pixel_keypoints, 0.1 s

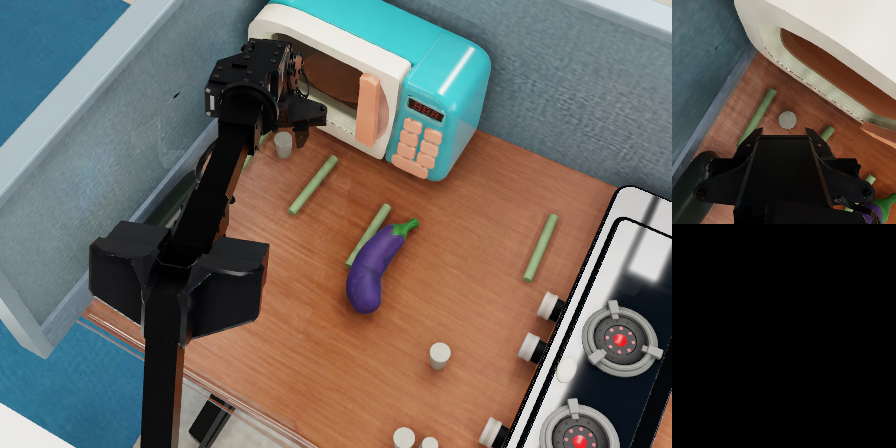R -59 -91 962, 1 29 96, 100 -4 0, 38. Camera 857, 0 -49 -87

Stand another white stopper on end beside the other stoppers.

R436287505414361505475358505
